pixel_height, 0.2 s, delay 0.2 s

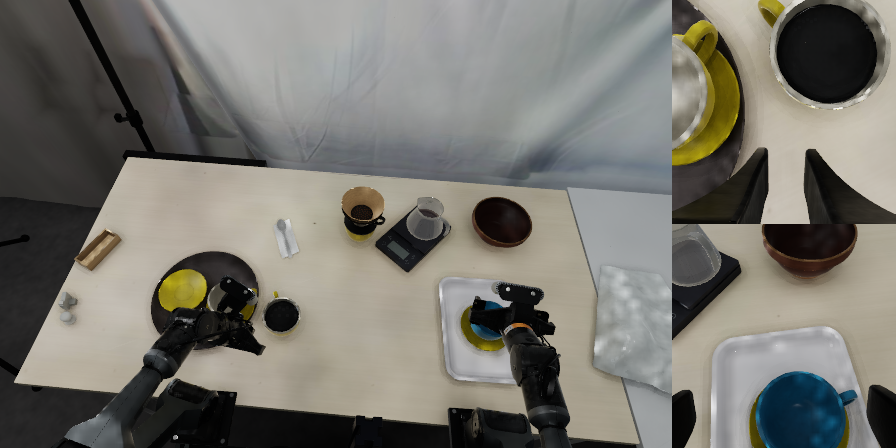R 374 831 346, 14 68 72, 98 0 -19, 99. L -193 913 319, 23 92 33, 85 -2 -53, 21. Camera 1023, 1 83 56, 100 -2 0

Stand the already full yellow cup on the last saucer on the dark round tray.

R502306191500500500501 L264327094503515500499
